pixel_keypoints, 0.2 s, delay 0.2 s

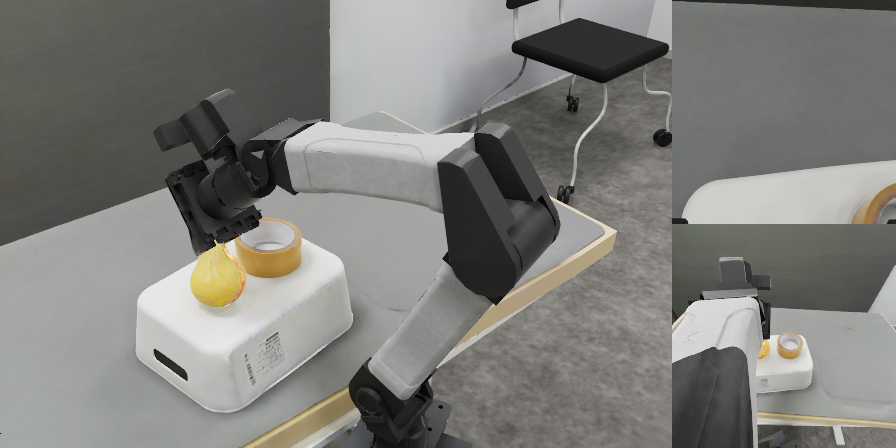R -164 27 984, -49 22 84, 76 -37 54, 31. Camera 743, 0 -83 -55

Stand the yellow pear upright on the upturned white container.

R410501500344552488403512511
